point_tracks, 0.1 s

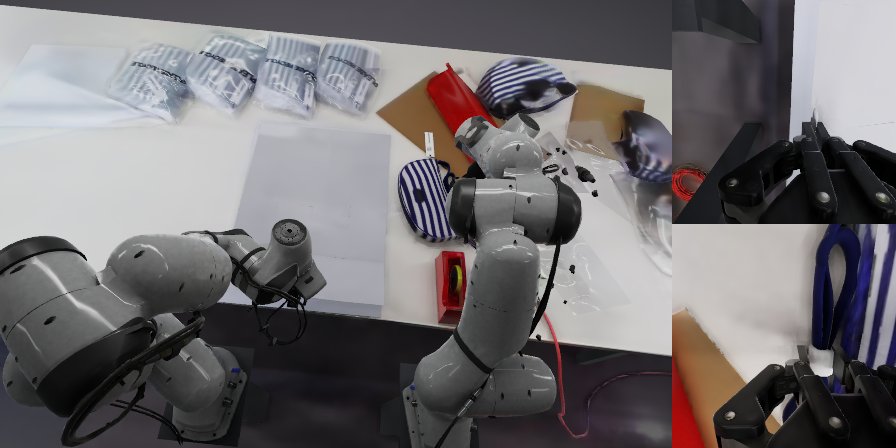R 398 -92 1301, -31 51 80, -92 5 -39, 32. L -107 191 1079, -4 51 86, 8 -85 51, 9. Camera 1126, 2 -47 -88
0: (478.4, 173.8, 1.205)
1: (462.8, 195.9, 1.311)
2: (450.3, 196.3, 1.291)
10: (294.7, 276.3, 0.976)
11: (297.5, 288.8, 1.086)
12: (296.1, 298.7, 1.071)

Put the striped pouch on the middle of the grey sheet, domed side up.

0: (477.0, 175.6, 1.212)
1: (461.2, 197.3, 1.318)
2: (448.9, 197.8, 1.297)
10: (295.3, 279.5, 0.995)
11: (298.2, 292.6, 1.103)
12: (297.3, 299.5, 1.093)
